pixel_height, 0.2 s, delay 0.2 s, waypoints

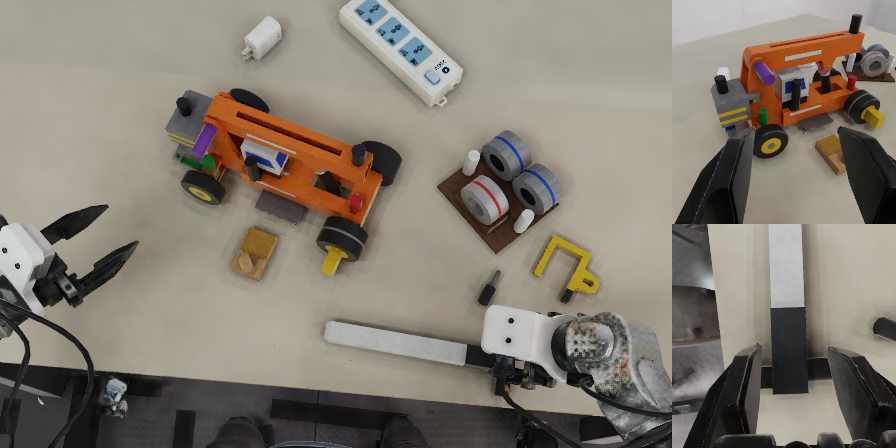R 182 889 146, -48 87 11, 18 -2 98, 36. L -226 773 253, 73 20 66, 67 1 -74, 48. Camera 935, 0 95 32, 100 0 0

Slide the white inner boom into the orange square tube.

R492357031499500500501 L115231162500500500501
